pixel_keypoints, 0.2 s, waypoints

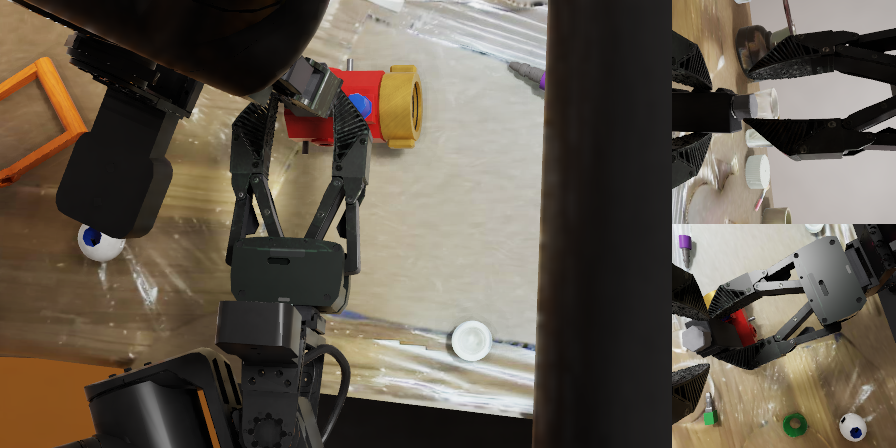R -40 -99 791, 20 7 98, -89 -40 22, 41. L -22 -100 844, 7 -98 17, 99 4 -13, 39. Camera 901, -25 -8 -96

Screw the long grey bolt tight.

R397220497498268496407283498 L459537500483301503457300497
